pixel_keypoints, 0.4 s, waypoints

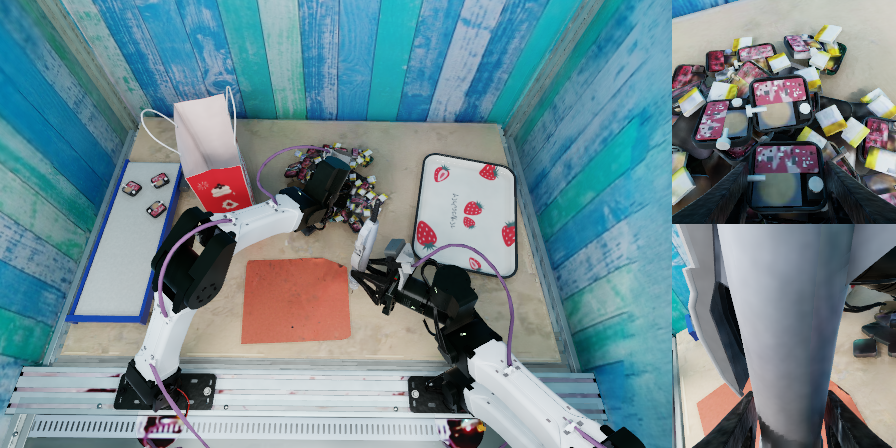R 49 89 711, -86 -36 37, 52 -57 64, 32. L 0 -112 931, 22 -38 90, 94 32 -9, 41. Camera 839, 2 -47 -88

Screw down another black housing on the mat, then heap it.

R583603480522566485526556456 L490448493513426486493418488
